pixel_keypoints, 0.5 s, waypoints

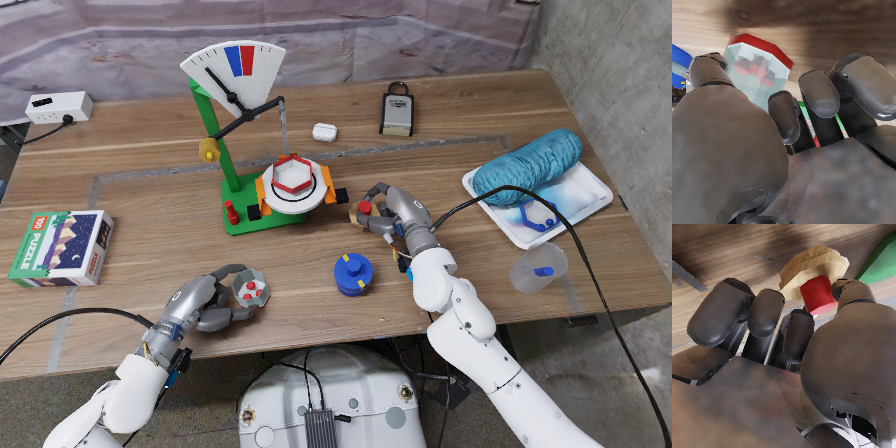R 59 -33 856, -61 8 79, -47 77 -44, 25, tips -43 -147 235, -42 -182 236, -14 -136 142, 7 -136 145, 23 -142 130. L -177 140 798, 70 11 71, -35 -81 47, 59, tips -43 130 233, -43 205 234, -12 139 144, 10 141 147, 28 145 133. Camera 788, 0 -50 -86

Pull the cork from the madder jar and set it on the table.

R563472524526475515521486528t500500500i500500500m500500500l500500500 L356605500411592487415615513i500500500r500500500
